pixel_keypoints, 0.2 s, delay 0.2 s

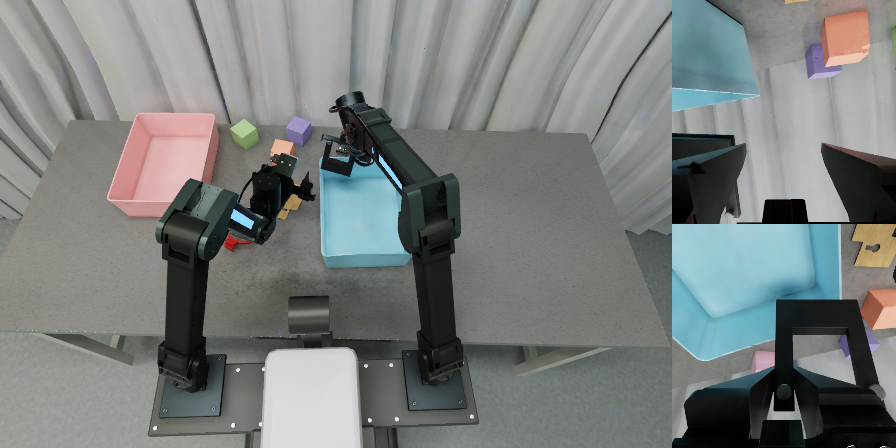R 47 -187 993, -2 0 100, -96 -27 -2, 16. L -110 -143 1026, 30 -64 70, -92 -38 5, 67. Camera 993, 1 -49 -87

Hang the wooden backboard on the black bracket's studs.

R547381550544374538536373538 L438434574436423600469439592
